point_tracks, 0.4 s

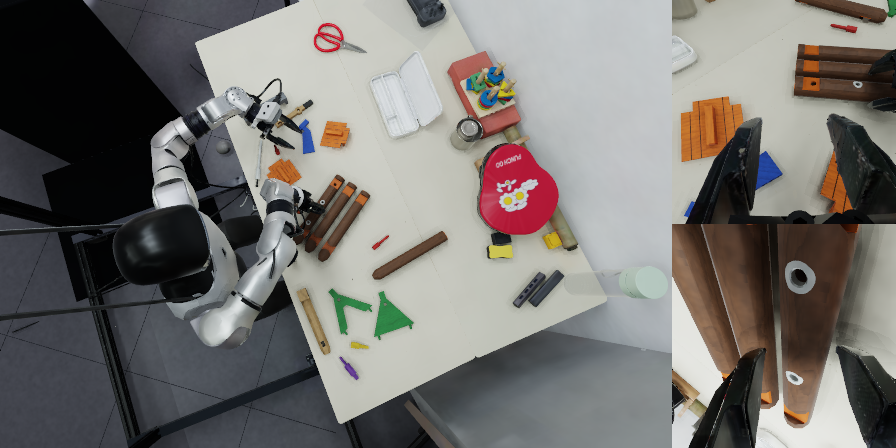R -55 -46 1038, 55 20 81, -72 -37 59, 43. L -109 -224 977, 82 49 28, -46 87 -17, 42. Camera 1040, 0 -19 -98
0: (288.1, 196.2, 0.941)
1: (324.4, 211.6, 1.019)
2: (308.8, 203.7, 1.056)
10: (254.0, 112.3, 0.943)
11: (288.7, 148.6, 0.971)
12: (300.0, 129.0, 0.982)

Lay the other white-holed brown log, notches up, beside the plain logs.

0: (281.5, 191.6, 0.904)
1: (319.4, 208.2, 0.983)
2: (303.3, 200.0, 1.020)
10: (254.0, 112.3, 0.943)
11: (288.6, 148.8, 0.971)
12: (300.2, 128.7, 0.982)
